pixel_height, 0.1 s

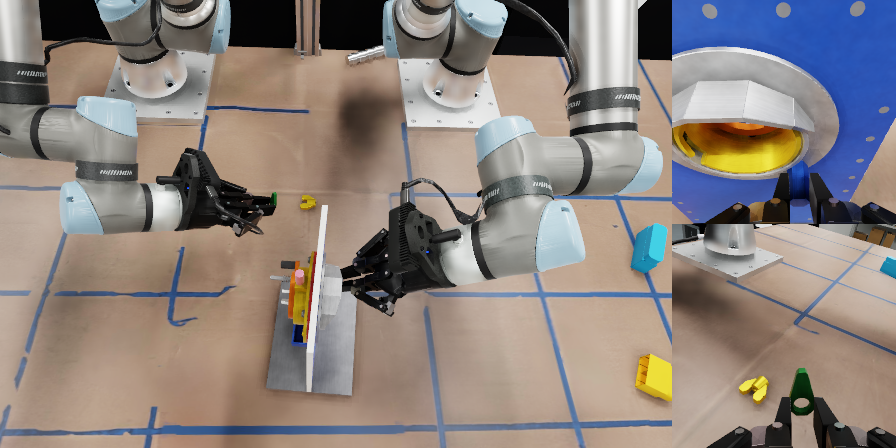R -89 696 428, 80 50 35, 48 -17 -86, 18. L 47 620 251, -77 63 5, 7 1 100, 16. Camera 814, 5 87 49, 100 -6 0

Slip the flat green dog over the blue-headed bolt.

R256221140531526495483 L343281194500500500485
